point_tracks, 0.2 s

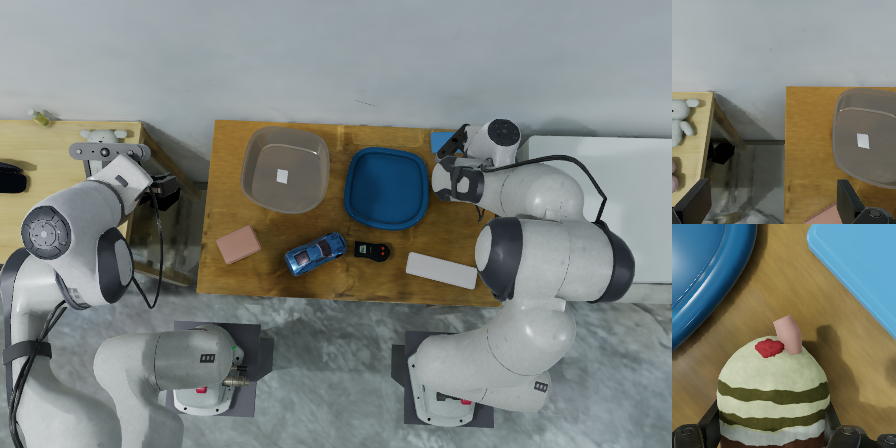R 343 -112 1388, -1 22 98, 68 -71 17, 68. L -373 -94 992, 4 -31 95, 100 3 -3, 88. Camera 1358, 0 -21 -98
0: (471.8, 169.5, 1.271)
1: (449.6, 194.5, 1.381)
2: (469.9, 172.4, 1.396)
10: (120.5, 191.4, 0.878)
11: (174.4, 177.5, 0.990)
12: (120.6, 175.9, 0.993)

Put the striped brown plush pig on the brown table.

0: (470.7, 168.3, 1.276)
1: (446.9, 196.1, 1.385)
2: (471.6, 168.8, 1.402)
